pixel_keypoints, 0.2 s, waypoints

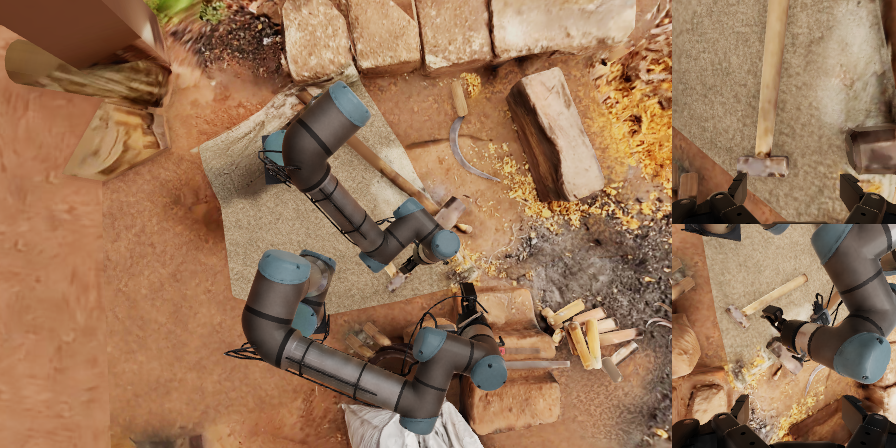R 324 191 1532, 2 -40 92, -6 -92 -40, 87. L 243 104 1868, -14 16 98, 73 -65 22, 87. Camera 2050, 0 1 -100

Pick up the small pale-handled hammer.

R635650500625640501627582499 L578562528577552527551581525
